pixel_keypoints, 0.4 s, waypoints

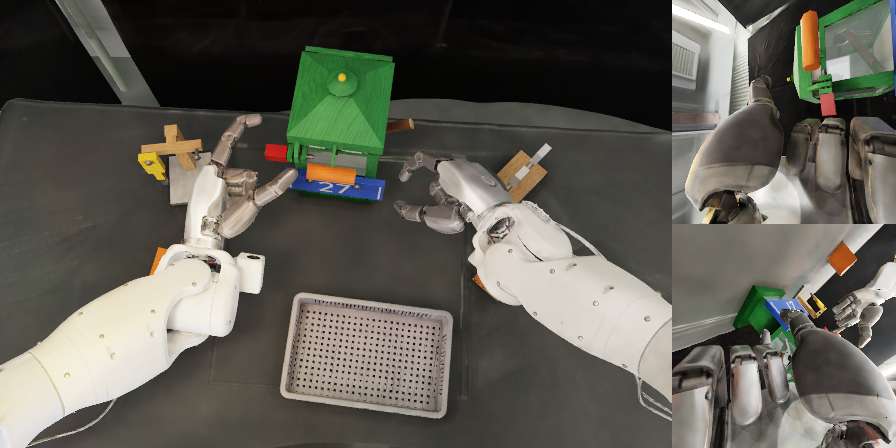R 101 -47 916, -69 6 72, -24 92 -31, 32, tips -49 -73 199, -47 -115 199, -25 -77 96, -5 -80 91, 13 -87 82. L -75 -88 800, 86 -52 2, -43 -69 58, 94, tips -59 45 197, -62 156 196, -25 77 98, -4 79 93, 14 85 83. Camera 950, 0 -30 -95

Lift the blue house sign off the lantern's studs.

R626433499569433507564477511
